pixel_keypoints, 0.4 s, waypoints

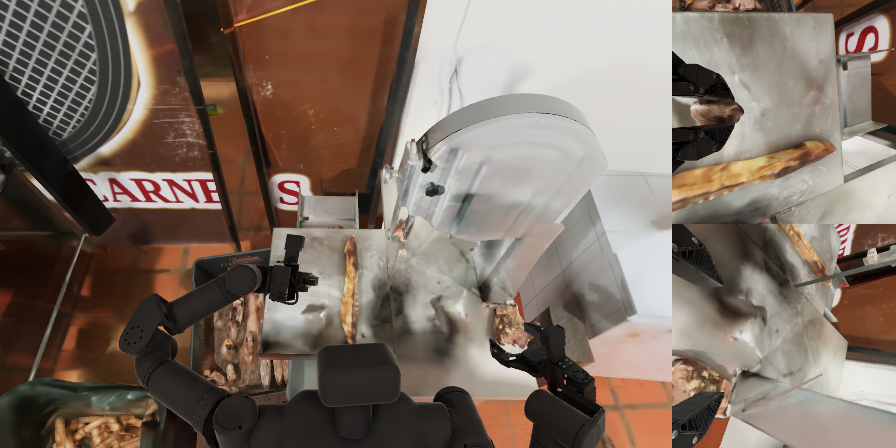R 464 291 1088, -31 -29 91, 92 -33 21, 108. L -85 171 1224, 23 11 97, 97 10 -24, 29. Camera 1735, 1 -55 -83

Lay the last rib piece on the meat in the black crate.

L400562478414563487407567477
